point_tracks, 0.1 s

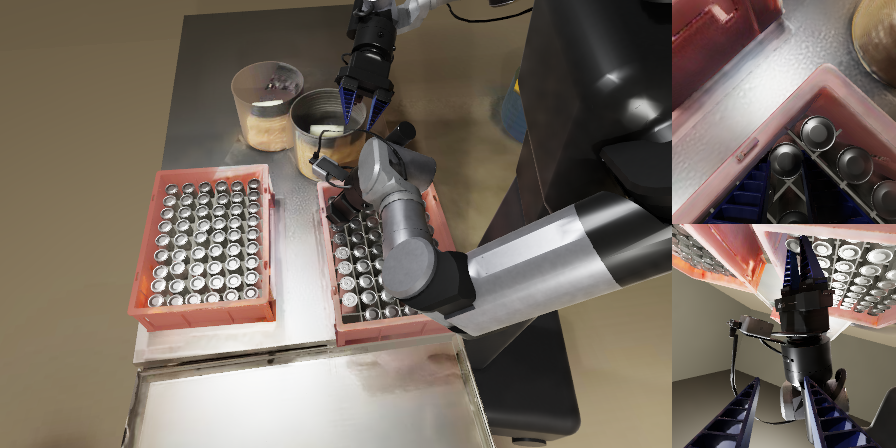R 45 -205 851, -23 96 -18, 94 26 20, 44. L -3 -21 955, -40 25 88, 60 -65 46, 29. Camera 860, 0 -57 -82
0: (370.5, 72.2, 0.872)
1: (343.2, 119.3, 0.844)
2: (372.3, 129.0, 0.857)
10: (358.3, 199.1, 0.849)
11: (341.2, 208.1, 0.966)
12: (328.4, 221.8, 0.943)

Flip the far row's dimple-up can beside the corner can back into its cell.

0: (370.5, 72.4, 0.872)
1: (343.0, 119.4, 0.844)
2: (372.6, 129.2, 0.857)
10: (358.6, 196.8, 0.843)
11: (337.6, 210.1, 0.953)
12: (332.3, 215.7, 0.944)
